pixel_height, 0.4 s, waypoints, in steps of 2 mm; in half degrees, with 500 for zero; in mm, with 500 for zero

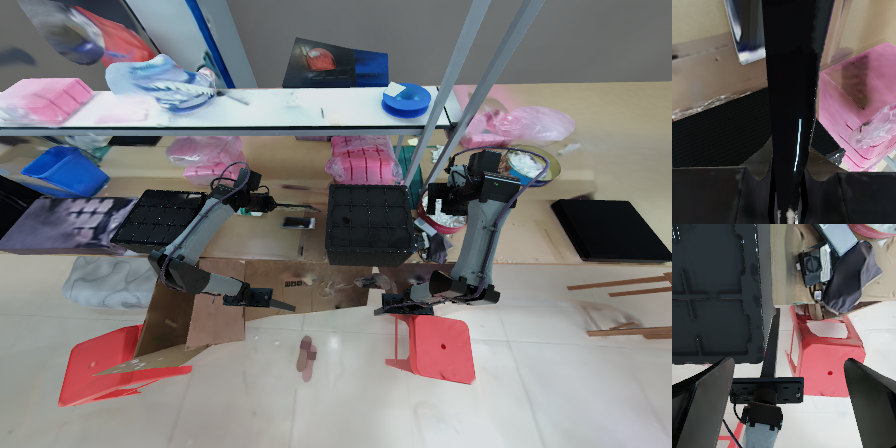R 343 571 339, 4 89 46, 100 -1 -6, 86. L -295 671 450, -1 88 47, 8 -47 88, 9. Camera 1740, -3 88 46, 100 4 0

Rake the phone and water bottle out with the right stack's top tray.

R441212584500500500501 L266195554554504496491
